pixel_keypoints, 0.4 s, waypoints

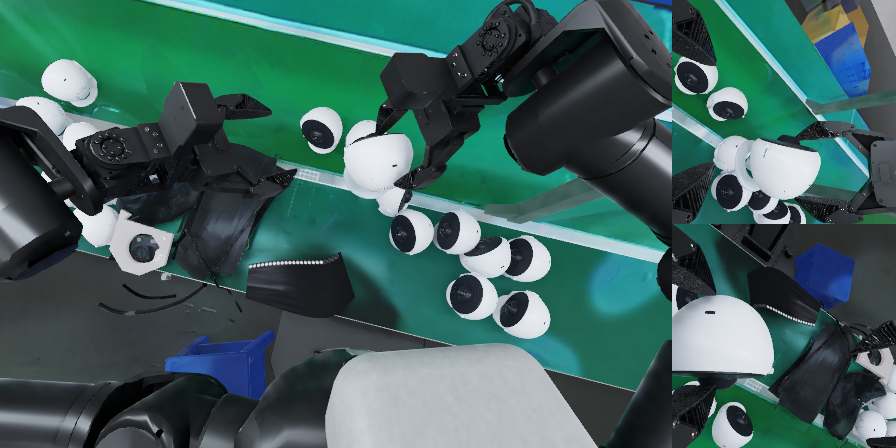R 82 -105 556, -42 30 86, -30 -94 17, 84. L -77 -130 529, 67 -29 68, 40 92 -1, 92. Camera 932, -1 -17 -99

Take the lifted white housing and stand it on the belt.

R588292423540400436531326439 L410335410490410421482295417
